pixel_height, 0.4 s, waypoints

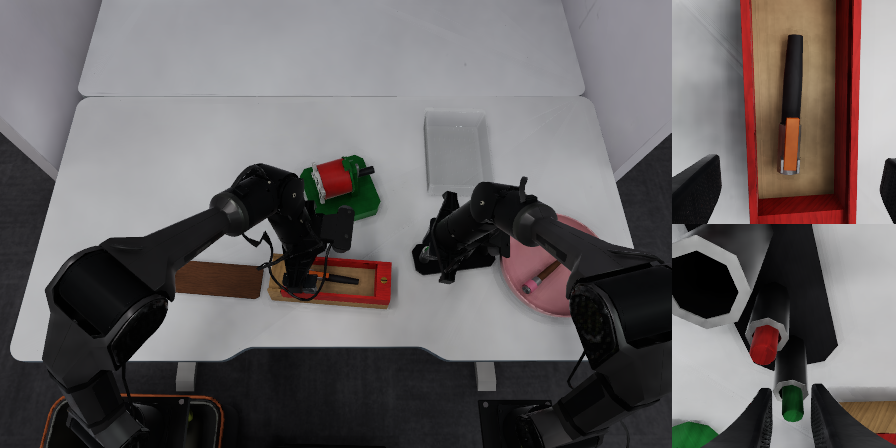R 175 811 313, -26 96 6, -13 3 -99, 21. L -40 775 268, 20 97 -16, -12 -13 -98, 86. Camera 876, 0 91 41, 100 0 0

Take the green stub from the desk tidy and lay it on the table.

R430250062501500501479 L314265101500500500501
